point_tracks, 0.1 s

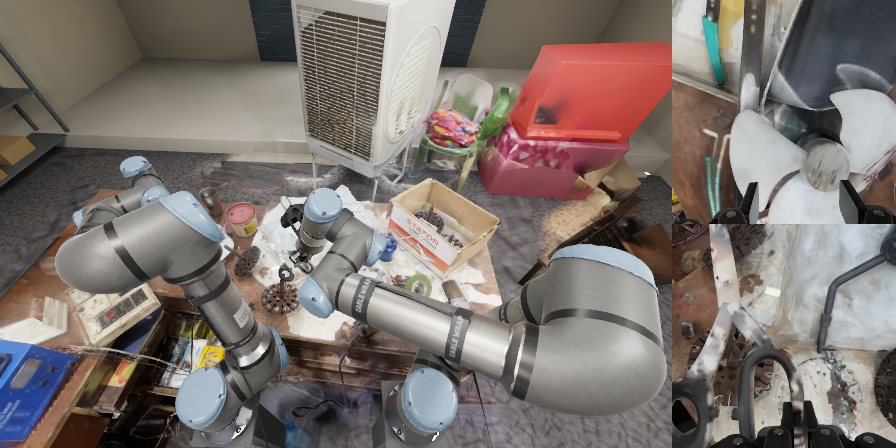R -88 102 860, -20 46 86, 74 -50 45, 10. L -579 22 1074, 2 61 79, 44 -71 54, 58. Camera 955, -1 -65 -76
0: (312.0, 241.4, 0.757)
1: (302.8, 260.5, 0.854)
2: (310.6, 255.0, 0.867)
10: (166.4, 209.0, 0.979)
11: (189.5, 222.6, 1.095)
12: (174.2, 237.5, 1.053)

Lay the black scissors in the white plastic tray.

0: (312.1, 241.4, 0.757)
1: (304.2, 259.6, 0.856)
2: (309.4, 255.9, 0.865)
10: (198.2, 202.5, 0.941)
11: (221.2, 218.5, 1.053)
12: (205.5, 233.4, 1.012)
